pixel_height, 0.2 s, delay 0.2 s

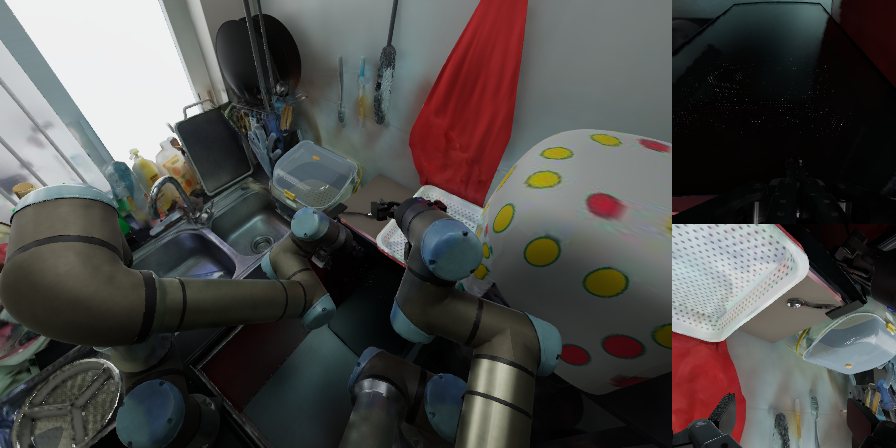R 147 486 495, -3 52 85, -100 -1 -3, 88. L 56 747 559, 39 82 41, -72 0 69, 1. Camera 1104, 0 75 66, 100 0 0

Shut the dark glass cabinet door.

L353247363500500500499
